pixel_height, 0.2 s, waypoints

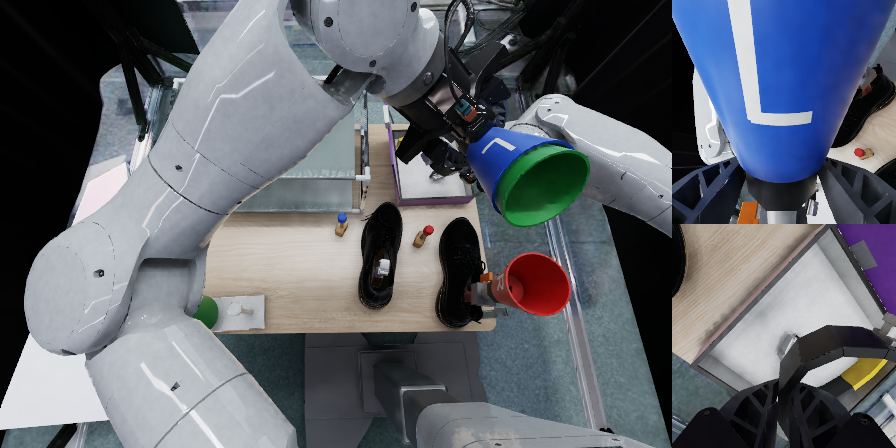R 307 673 376, -13 96 25, -71 -27 65, 6. L 188 349 231, 71 70 -4, -61 58 -53, 45. Camera 792, 0 95 32, 100 0 0

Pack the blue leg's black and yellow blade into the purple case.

R461169106497500486494 L479142444500500500455
